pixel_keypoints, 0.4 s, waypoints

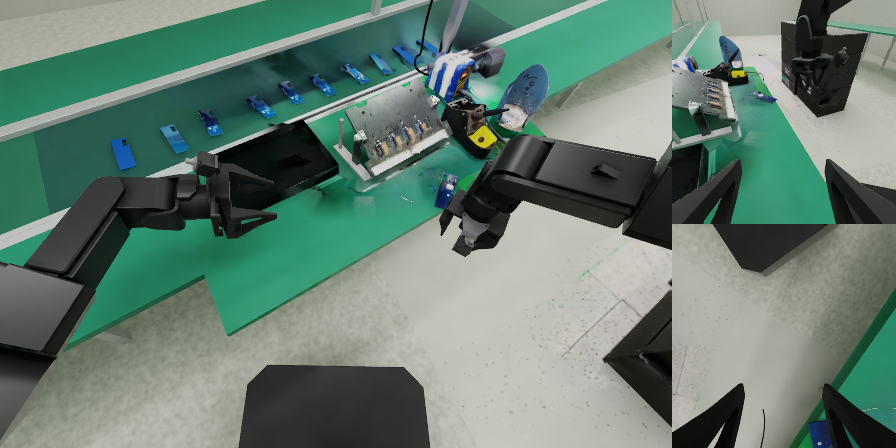R 252 30 614, -9 58 81, -84 -49 26, 61. L -118 -42 521, 96 -5 29, 19 86 -48, 64. Base. Camera 630, 3 -49 -87

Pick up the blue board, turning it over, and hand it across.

R651465500641538498603506502 L359468501436497497431435503 B514485511
